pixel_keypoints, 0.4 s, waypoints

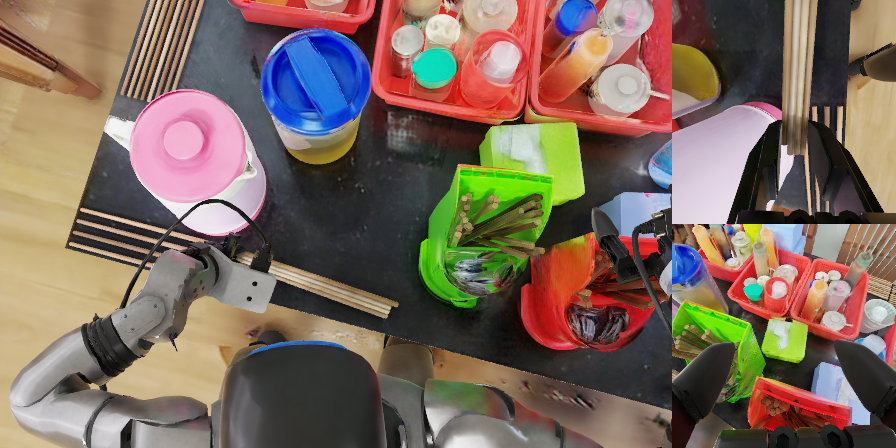R 307 -21 703, -23 -67 70, 96 -26 7, 82. L -134 46 926, 28 -10 96, -35 91 19, 21. Camera 1031, 0 -16 -99

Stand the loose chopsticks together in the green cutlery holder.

R864599500752489500844450500 L386553441419508442428492441
